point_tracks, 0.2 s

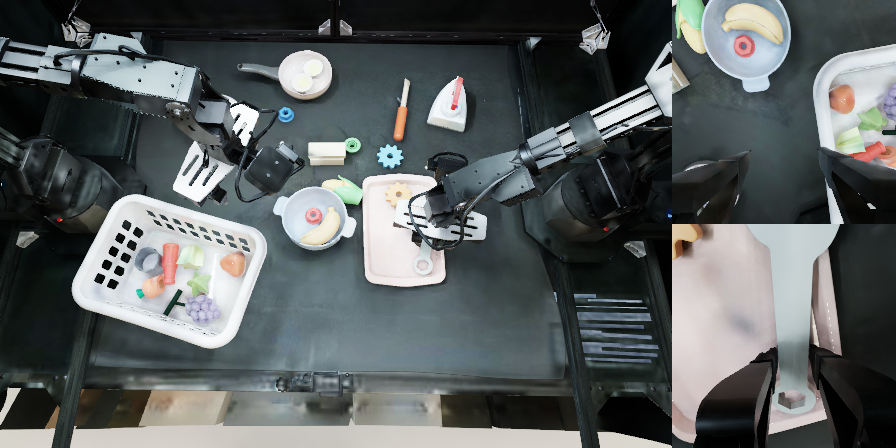R 171 35 804, 1 35 94, 98 21 -8, 19. L -160 -66 666, 3 36 93, -46 83 -31, 53. Camera 784, 0 -35 -94
0: (441.3, 219.8, 0.692)
1: (416.8, 240.4, 0.806)
2: (437.4, 244.8, 0.803)
10: (209.6, 139.6, 0.554)
11: (220.2, 200.8, 0.655)
12: (245.2, 163.0, 0.677)

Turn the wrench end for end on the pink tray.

0: (442.9, 212.0, 0.672)
1: (422.6, 235.4, 0.786)
2: (433.5, 237.6, 0.784)
10: (216.6, 141.8, 0.566)
11: (223.5, 201.3, 0.666)
12: (248.2, 163.3, 0.690)
